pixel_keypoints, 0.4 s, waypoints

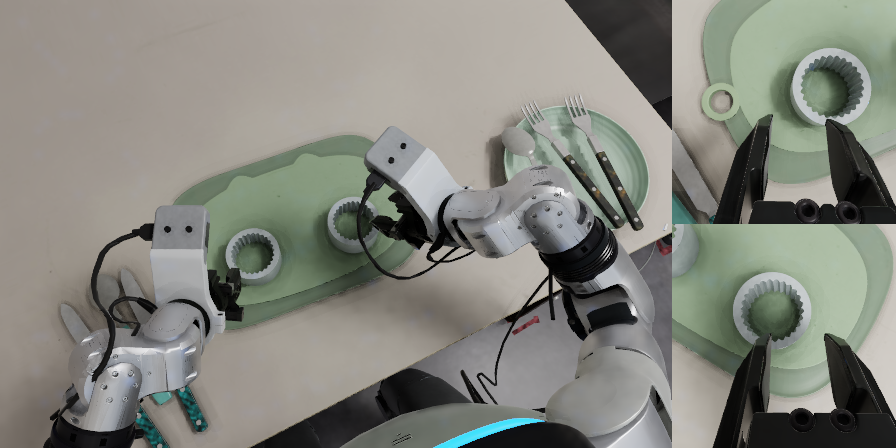R 60 -16 647, -51 -8 86, 61 -74 29, 34. L -137 56 623, 6 -30 95, 100 7 -4, 34. Camera 675, 0 -37 -93

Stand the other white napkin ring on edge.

R593474552520487546543445543 L364596558413538548374533547
